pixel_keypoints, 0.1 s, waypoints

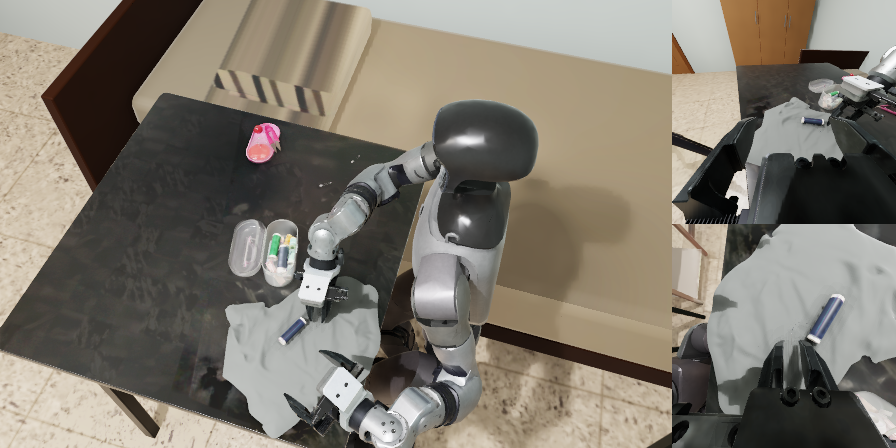R -35 174 1121, -10 91 40, -98 -17 14, 17. L -46 241 946, -73 -37 58, 63 -68 37, 81. Camera 1054, 0 -57 -82

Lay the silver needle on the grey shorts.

R487555498493641497471636498
